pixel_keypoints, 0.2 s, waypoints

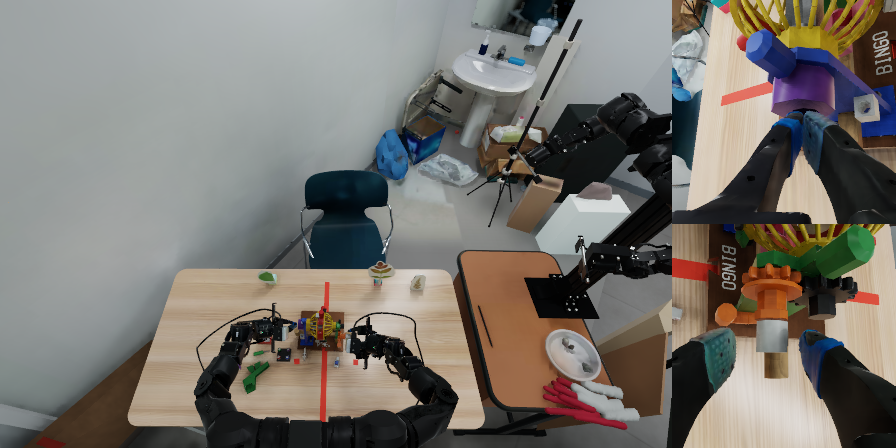R 46 395 1152, -67 7 74, 6 -99 14, 35. L -147 358 1178, 80 4 60, -1 100 -6, 0. Camera 1273, -1 -62 -78

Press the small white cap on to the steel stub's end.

R539679499513683499514655500 L427657500458654500458645500
